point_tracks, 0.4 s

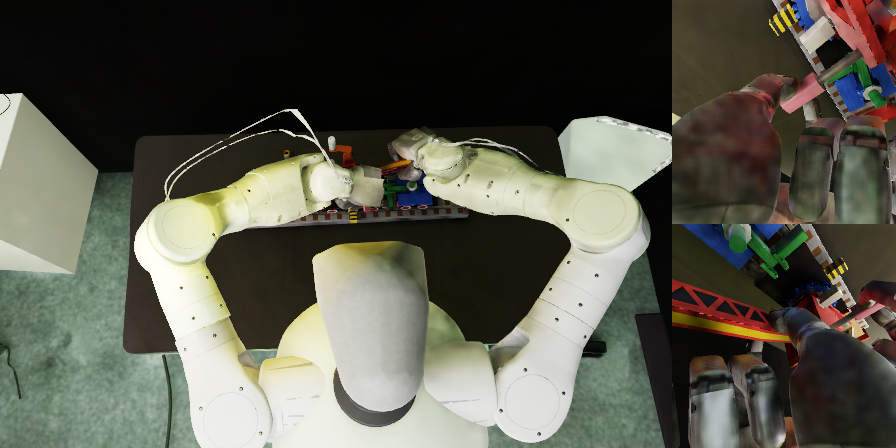R 148 -138 1224, -17 30 94, 13 95 -28, 14, tips -28 -86 195, -26 -105 196, -15 -76 99, 4 -80 92, 22 -87 79. L 72 -47 1214, 1 16 99, 98 -21 2, 14, tips -31 93 191, -30 114 191, -12 79 97, 5 80 91, 24 86 80. Camera 1301, -1 -32 -95
0: (413.7, 143.6, 1.112)
1: (396.9, 159.7, 1.229)
2: (399.3, 172.6, 1.220)
3: (-0.028, -0.086, 0.195)
4: (-0.026, -0.105, 0.196)
5: (-0.015, -0.076, 0.099)
6: (0.004, -0.080, 0.092)
7: (0.022, -0.087, 0.079)
10: (369.0, 193.1, 1.095)
11: (373.2, 202.7, 1.214)
12: (359.3, 205.6, 1.213)
13: (-0.031, 0.093, 0.191)
14: (-0.030, 0.114, 0.191)
15: (-0.012, 0.079, 0.097)
16: (0.005, 0.080, 0.091)
17: (0.024, 0.086, 0.080)

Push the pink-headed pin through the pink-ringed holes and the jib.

0: (413.7, 143.6, 1.112)
1: (397.4, 162.3, 1.227)
2: (398.8, 170.0, 1.221)
5: (-0.015, -0.076, 0.100)
10: (368.6, 190.8, 1.097)
11: (370.2, 201.2, 1.216)
12: (361.8, 203.0, 1.215)
13: (-0.031, 0.092, 0.191)
14: (-0.030, 0.114, 0.190)
